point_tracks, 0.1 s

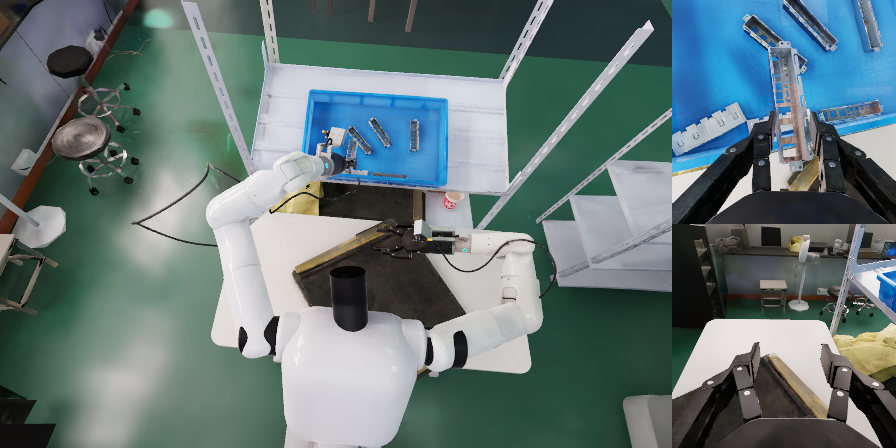R 136 51 1191, -95 -3 30, 16 -89 42, 61. L 46 -220 1261, 36 -23 90, 92 23 -31, 35. Camera 1423, 2 -48 -88
0: (415.1, 241.3, 1.154)
1: (376.3, 250.9, 1.174)
2: (379.1, 228.5, 1.207)
10: (336.9, 163.2, 1.153)
11: (356.8, 161.9, 1.253)
12: (342.0, 159.0, 1.270)

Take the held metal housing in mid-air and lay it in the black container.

0: (416.8, 239.6, 1.154)
1: (378.4, 250.2, 1.178)
2: (380.8, 227.7, 1.209)
10: (335.6, 166.9, 1.141)
11: (353.0, 166.3, 1.244)
12: (347.7, 164.8, 1.251)
